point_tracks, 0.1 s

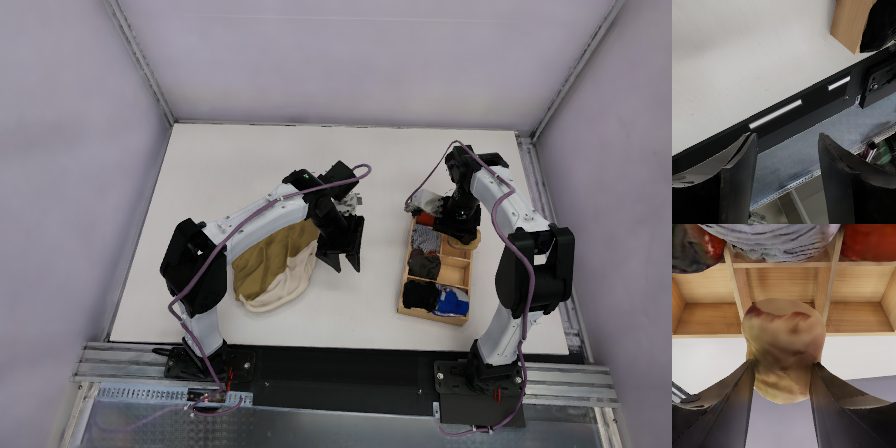R 314 24 979, 0 51 86, 23 -84 49, 35. L 29 87 907, 43 54 72, 88 -7 -47, 40. Camera 973, 0 -50 -87
0: (479.2, 207.0, 0.876)
1: (463.5, 243.5, 0.966)
2: (465.1, 224.3, 0.993)
10: (325.0, 234.8, 0.820)
11: (360.9, 262.2, 0.893)
12: (337.1, 262.7, 0.921)

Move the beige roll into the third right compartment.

0: (477.8, 207.7, 0.882)
1: (462.7, 242.4, 0.974)
2: (463.9, 226.8, 0.997)
10: (325.0, 234.8, 0.820)
11: (360.9, 262.0, 0.893)
12: (337.1, 262.6, 0.921)
